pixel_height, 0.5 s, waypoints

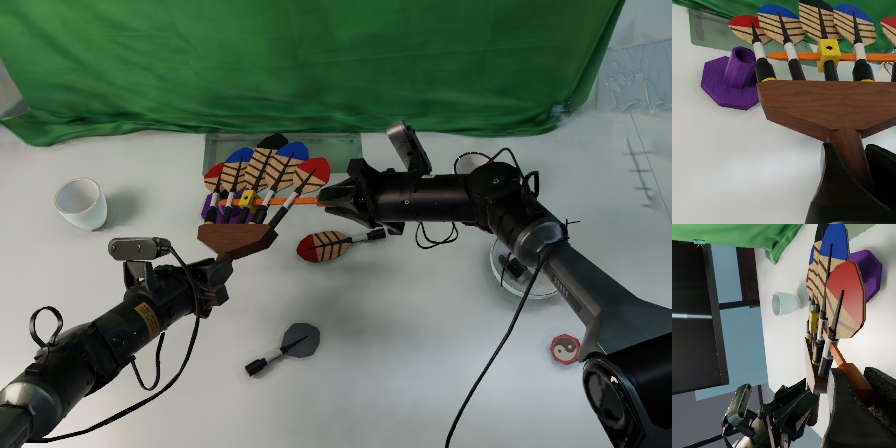R 4 622 409, -85 45 26, 44 89 -9, 16. L -153 681 335, 49 49 72, 85 -46 -27, 22. Camera 824, 1 86 51, 100 -2 0

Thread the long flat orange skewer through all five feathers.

R322199195501501501484 L216268143500500500478
